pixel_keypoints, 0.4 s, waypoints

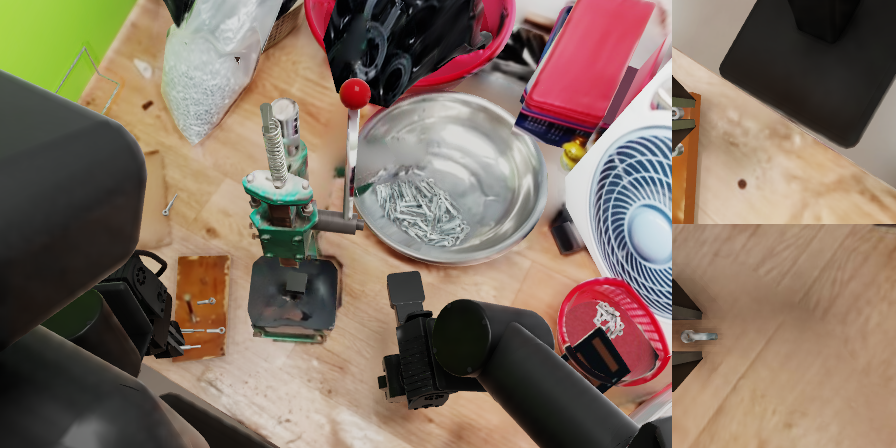R 105 243 916, 1 43 90, 99 -11 4, 25. L -243 180 930, 17 54 83, -2 -84 55, 9. Camera 947, 0 -43 -90

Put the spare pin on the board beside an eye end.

R581721502565748502578747501 L304628500340657505336700496
